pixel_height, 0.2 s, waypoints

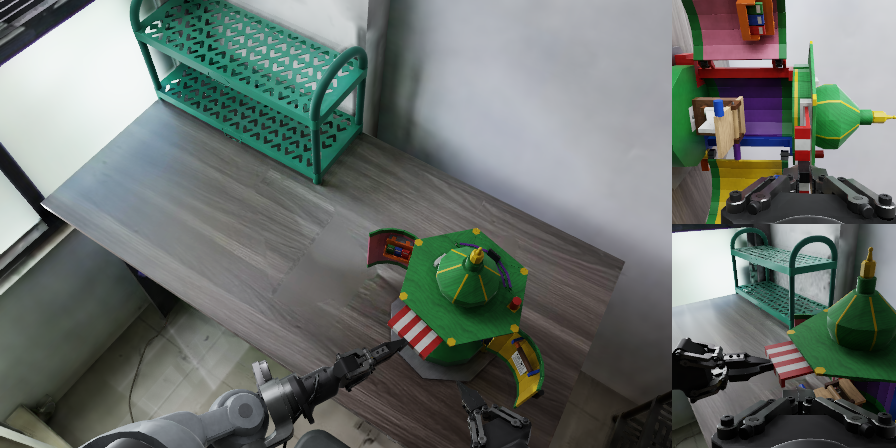R 185 822 214, -37 42 83, 92 0 40, 1. L 105 867 292, 89 -2 45, -1 -100 -1, 12. Camera 1073, 0 86 52, 100 0 0

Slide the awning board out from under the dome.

R459385251500500500501 L396348205500500500488
